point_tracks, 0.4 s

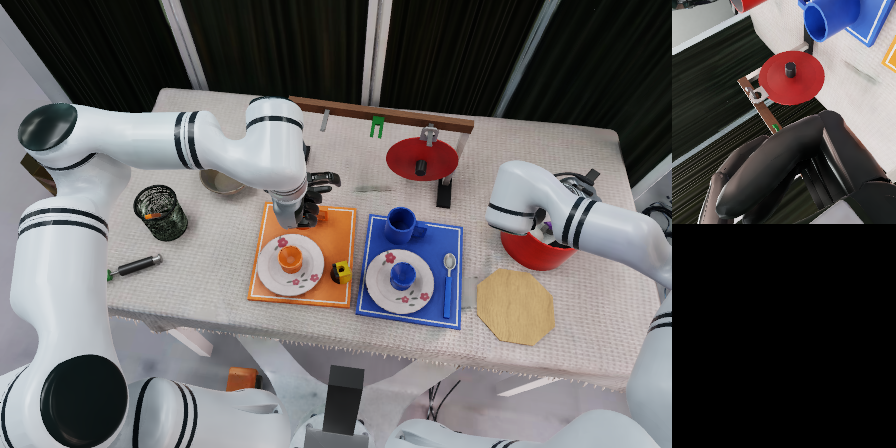R 383 -34 813, -33 -15 93, 93 -21 30, 34, tips -23 98 117, -41 126 136, -37 79 86, -44 88 62, -63 86 55. L -4 -66 737, 73 -35 58, -53 22 81, 26, tips 5 94 113, 25 118 141, 24 83 82, 40 84 70, 57 81 61. Camera 834, 0 -47 -88
0: (595.5, 213.9, 0.701)
1: (527.4, 208.9, 0.805)
2: (550.0, 203.1, 0.821)
3: (-0.023, 0.098, 0.117)
4: (-0.041, 0.126, 0.136)
5: (-0.037, 0.079, 0.086)
6: (-0.044, 0.088, 0.062)
7: (-0.063, 0.086, 0.055)
10: (276.6, 208.8, 0.668)
11: (326.7, 189.3, 0.756)
12: (341.0, 181.3, 0.718)
13: (0.005, 0.094, 0.113)
14: (0.025, 0.118, 0.141)
15: (0.024, 0.083, 0.082)
16: (0.040, 0.084, 0.070)
17: (0.057, 0.081, 0.061)

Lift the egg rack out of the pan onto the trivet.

0: (613.4, 214.7, 0.699)
1: (545.4, 217.5, 0.808)
2: (566.2, 208.4, 0.821)
3: (-0.023, 0.099, 0.117)
4: (-0.041, 0.127, 0.136)
10: (276.6, 208.7, 0.668)
11: (326.1, 189.7, 0.758)
12: (341.7, 180.9, 0.717)
13: (0.004, 0.094, 0.112)
14: (0.025, 0.117, 0.141)
